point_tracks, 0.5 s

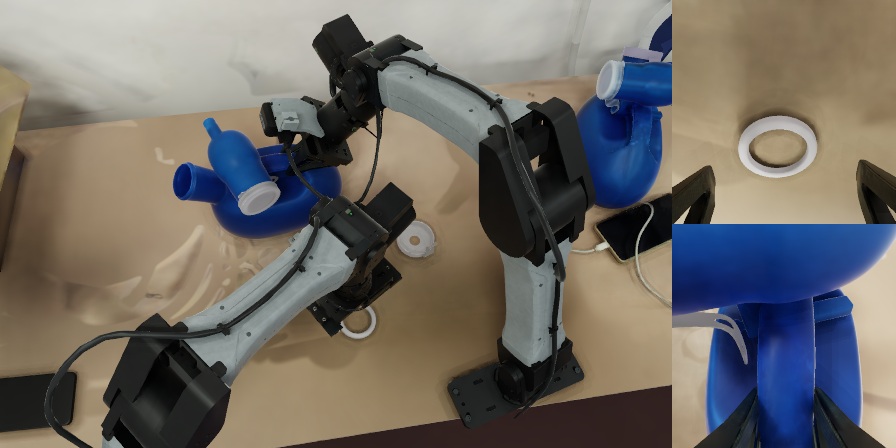R -69 -97 796, -67 47 58, -30 -88 37, 31. L 27 121 779, 8 48 87, 77 -59 25, 83. Camera 803, 3 -42 -91
0: (343.9, 115.2, 0.727)
1: (295.4, 175.0, 0.787)
2: (286.7, 147.4, 0.805)
10: (349.6, 272.7, 0.674)
11: (379.8, 283.3, 0.792)
12: (327.6, 326.2, 0.766)

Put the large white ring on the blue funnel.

0: (344.8, 114.9, 0.729)
1: (294.8, 166.4, 0.796)
2: (291.6, 155.7, 0.803)
10: (348.9, 271.7, 0.692)
11: (382.3, 291.3, 0.803)
12: (331.3, 334.1, 0.772)
